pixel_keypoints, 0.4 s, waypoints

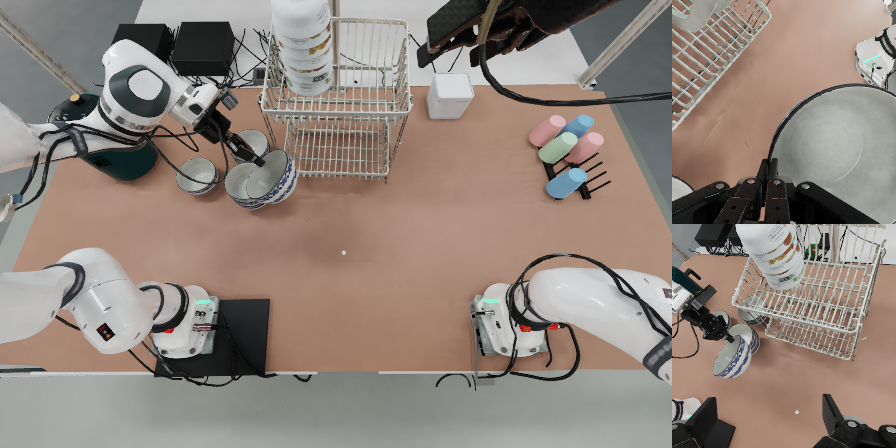R 143 -212 339, -39 -4 92, 90 -22 37, 89. L -217 -175 738, 63 49 60, 34 51 -79, 4. Camera 936, -2 -36 -93

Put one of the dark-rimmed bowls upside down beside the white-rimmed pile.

R679159578556253552619258553 L399368438444404415444403410
